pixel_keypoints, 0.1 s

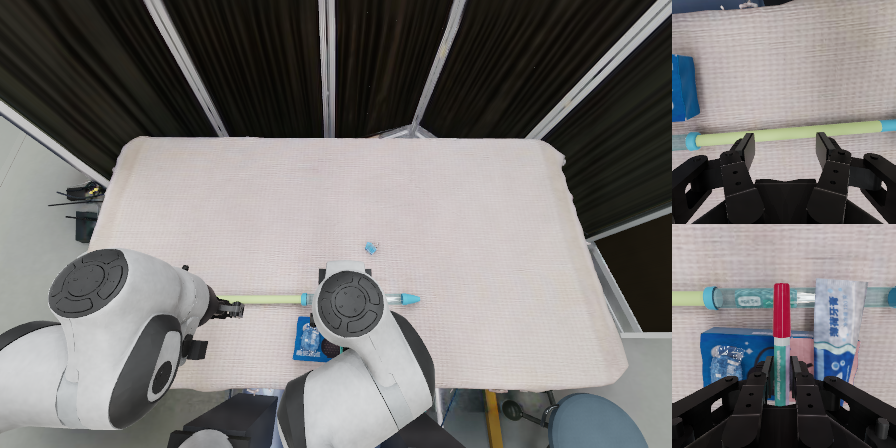R 16 208 593, 0 39 92, 100 0 -1, 15. L -237 177 574, 0 37 93, -100 -6 2, 55. Camera 749, 0 -37 -93

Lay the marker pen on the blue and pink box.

R507674506501673507511674506 L357620500366627500403631500
